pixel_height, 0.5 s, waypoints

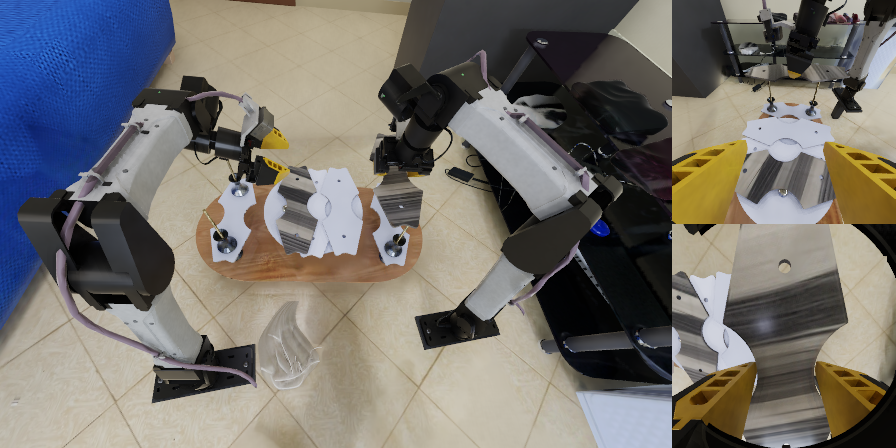R 178 434 402, 1 97 25, 100 -1 0, 61. L -82 401 394, 93 36 11, 12 -1 -99, 74. Camera 835, 7 86 50, 100 -8 0

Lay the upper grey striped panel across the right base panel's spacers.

R409171404504500500459 L284157433500500500501
